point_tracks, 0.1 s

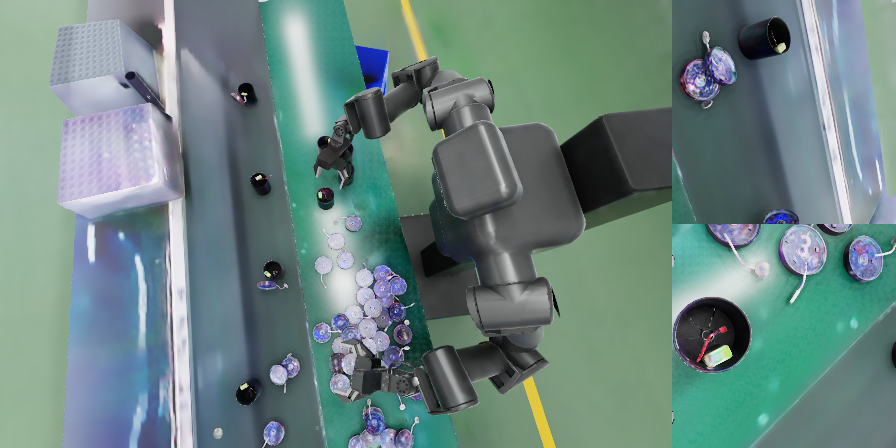R -21 -145 1050, -23 67 71, -88 -45 13, 85. L -2 378 825, -81 6 58, 15 -94 30, 107. Camera 1071, 0 -28 -96
0: (338.3, 152.0, 0.965)
1: (343.6, 188.1, 1.043)
2: (316.5, 174.7, 1.057)
10: (375.2, 375.8, 0.756)
11: (338.7, 340.6, 0.844)
12: (331.8, 391.7, 0.807)

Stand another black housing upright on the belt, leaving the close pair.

0: (336.8, 158.2, 0.977)
1: (342.1, 193.4, 1.055)
2: (315.3, 180.1, 1.070)
